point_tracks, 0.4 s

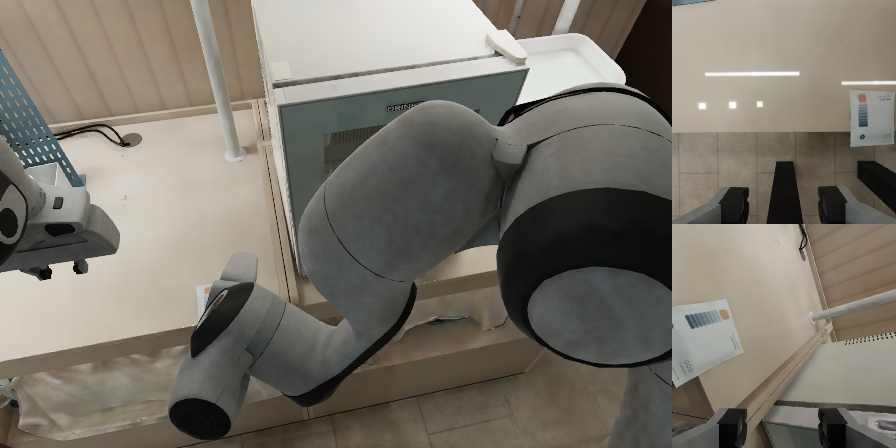R -160 122 762, -3 -34 94, 21 -92 -32, 40. L -419 70 688, 0 62 78, 98 -16 13, 39. Camera 833, 0 -62 -78
0: (228.0, 336.6, 0.650)
1: (239.1, 311.3, 0.772)
2: (244.2, 280.3, 0.753)
10: (19.0, 220.1, 0.595)
11: (82.3, 266.2, 0.692)
12: (41.4, 272.9, 0.685)

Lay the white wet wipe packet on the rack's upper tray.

0: (229.4, 376.8, 0.701)
1: (237.4, 334.7, 0.818)
2: (236.3, 309.5, 0.787)
10: (19.0, 220.2, 0.595)
11: (82.5, 266.2, 0.692)
12: (41.2, 273.0, 0.685)
